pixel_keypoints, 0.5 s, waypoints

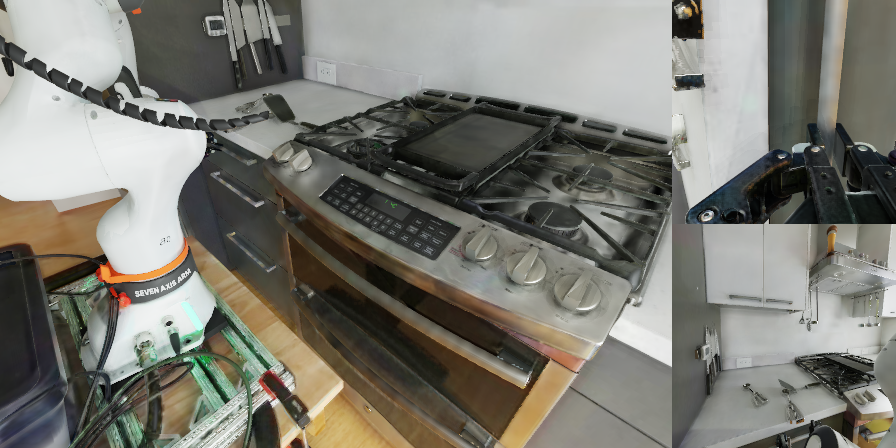R -412 -271 1148, 65 2 76, -31 92 25, 13. Camera 371, -2 -81 -59

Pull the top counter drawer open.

R327384466364390470363398468
